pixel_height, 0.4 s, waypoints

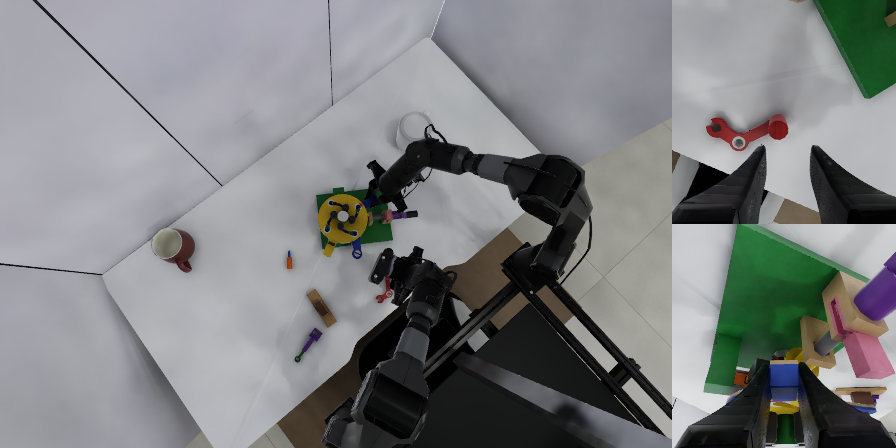R 95 933 251, -44 86 -26, 53 1 -85, 18. L 156 944 60, -15 98 11, 41 -4 91, 32. Camera 1022, 0 98 20, 100 0 0

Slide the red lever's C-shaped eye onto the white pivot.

R373200088500500500490 L395276072498500504501
